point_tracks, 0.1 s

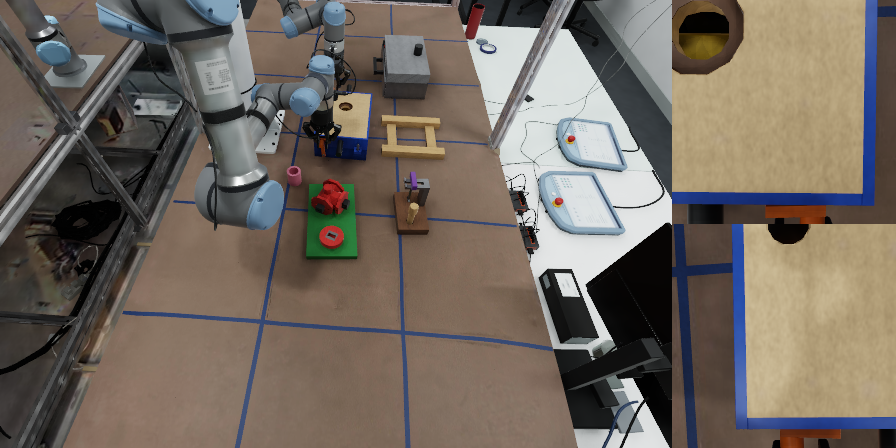R -49 -289 1304, -1 58 81, 99 10 -6, 27. L -10 -562 1498, -2 58 82, -99 -10 5, 27. Camera 986, 1 -58 -82
0: (321.9, 117.6, 1.206)
1: (316.2, 144.1, 1.305)
2: (329.1, 145.2, 1.302)
10: (334.0, 62.4, 1.400)
11: (328.1, 89.1, 1.499)
12: (339.3, 90.0, 1.497)

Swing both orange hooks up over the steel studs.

0: (323.0, 117.7, 1.206)
1: (317.4, 144.2, 1.305)
2: (330.1, 145.3, 1.302)
10: (335.0, 62.3, 1.400)
11: (329.1, 89.0, 1.499)
12: (340.2, 89.9, 1.496)
